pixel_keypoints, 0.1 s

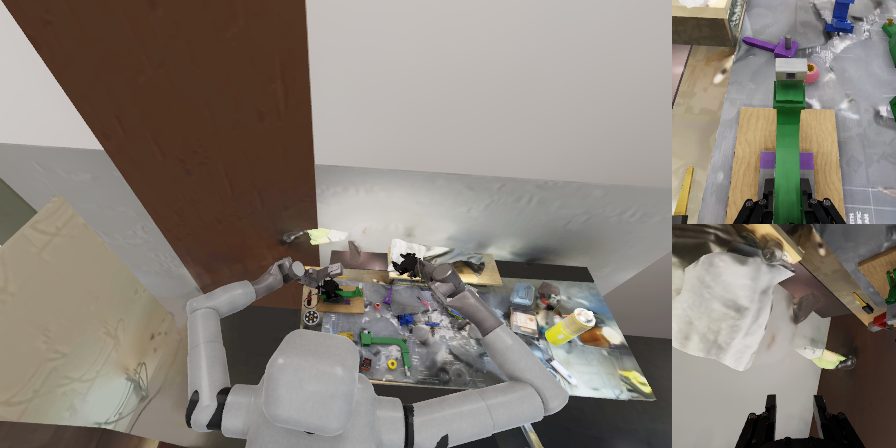R 232 133 1095, -36 -13 92, -76 61 -21, 35. L 17 293 1248, 70 46 54, 0 76 -66, 23. Camera 1193, 2 -65 -76

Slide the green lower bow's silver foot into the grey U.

R582567500566547499558560501 L481588502502606508502597502
